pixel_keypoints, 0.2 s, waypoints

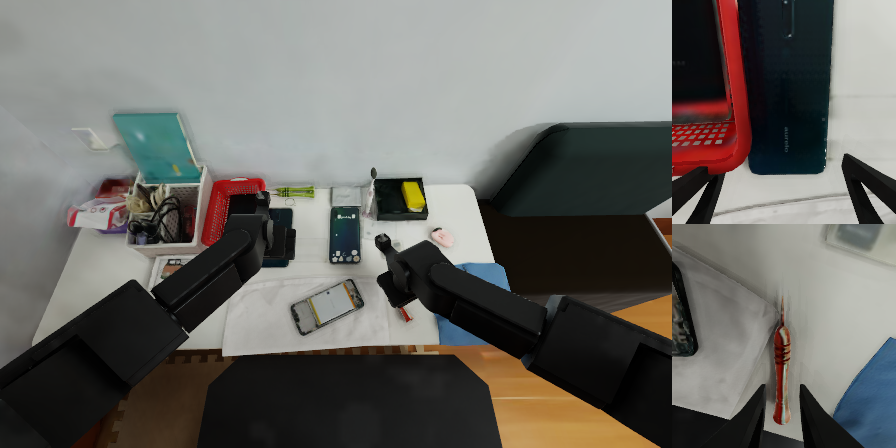R 136 152 643, 0 51 86, 89 -39 23, 25. L -155 59 694, 0 28 96, 100 1 0, 90. Base. Camera 669, 0 -50 -86

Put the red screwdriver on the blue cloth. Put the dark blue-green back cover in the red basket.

R575574500553613499573597501 L421521501457540501410539501 B500500500
